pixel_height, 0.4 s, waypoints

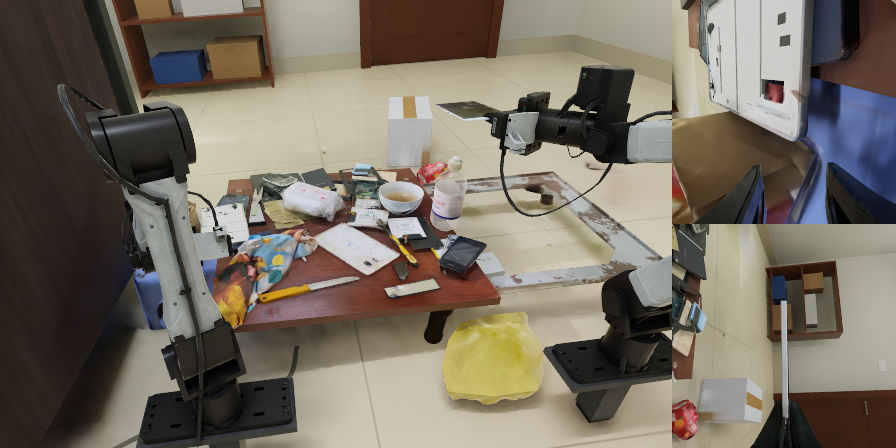R 293 257 781, -68 11 72, -4 -99 11, 3. L -302 518 727, 0 53 85, 20 83 -52, 33. Camera 548, 0 53 85, 100 0 0

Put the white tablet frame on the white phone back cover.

R491118291500500500497 L200249029500505496499
